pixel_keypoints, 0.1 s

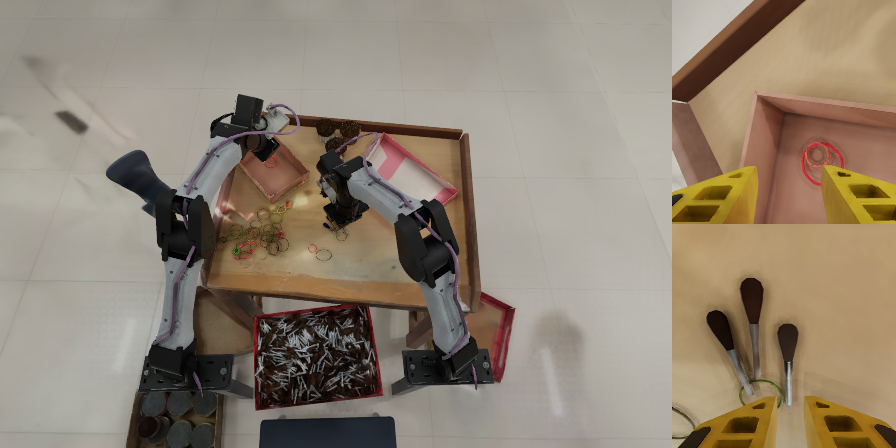R 23 -4 1050, -4 44 90, 85 -46 26, 14. L -198 -234 1088, 13 -18 98, 74 67 2, 33. Camera 970, 2 -46 -89

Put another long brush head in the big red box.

R508468524500506519513496521 L416375500437385500425369500
